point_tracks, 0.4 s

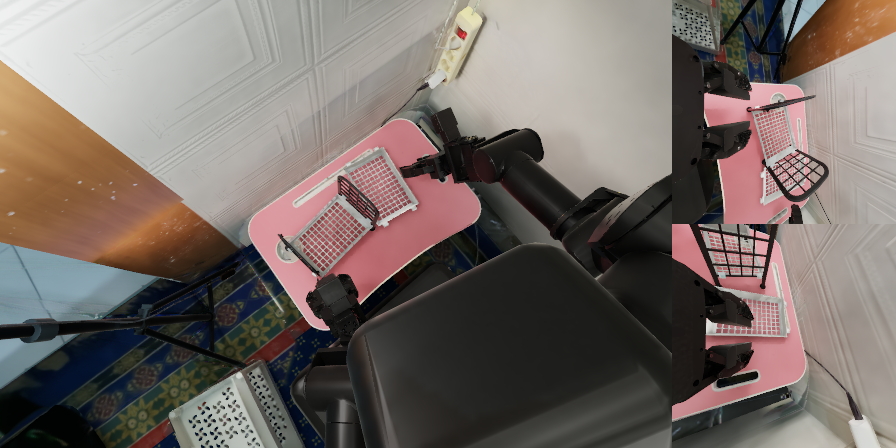R 209 -159 1130, -44 -6 90, 82 -42 37, 30. L -23 151 981, -29 -32 90, 87 -49 11, 41. Camera 1153, -1 -23 -97
0: (439.4, 163.9, 1.022)
1: (403.9, 170.4, 1.120)
2: (417.4, 163.7, 1.139)
10: (341.4, 312.0, 0.873)
11: (337.2, 280.0, 0.984)
12: (315.4, 292.6, 0.977)

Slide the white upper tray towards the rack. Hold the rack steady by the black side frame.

0: (437.7, 162.7, 1.028)
1: (403.0, 169.8, 1.127)
2: (416.6, 163.4, 1.146)
10: (341.2, 311.6, 0.887)
11: (337.6, 280.6, 0.998)
12: (316.3, 292.7, 0.992)
